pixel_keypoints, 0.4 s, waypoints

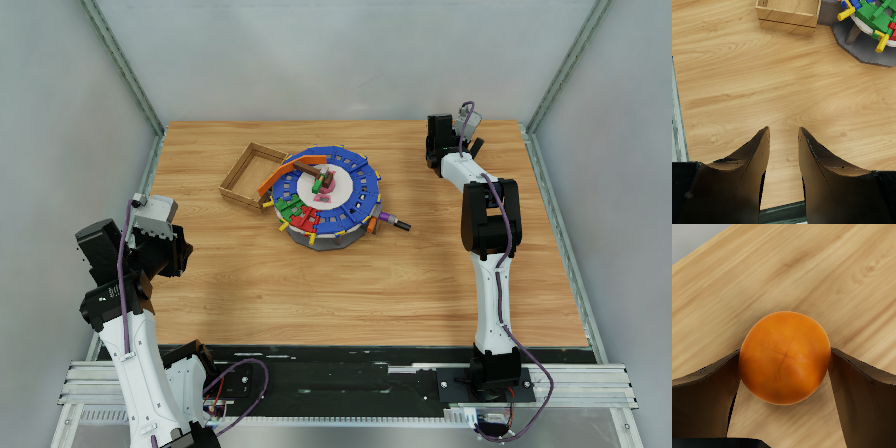R 343 -200 1160, 54 -32 78, 78 52 -33, 76. L -315 46 821, 20 -45 87, 97 21 -11, 26. Camera 941, -2 -50 -86

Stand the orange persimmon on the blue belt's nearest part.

R602399427598375433626391440 L312582495361538495337529497
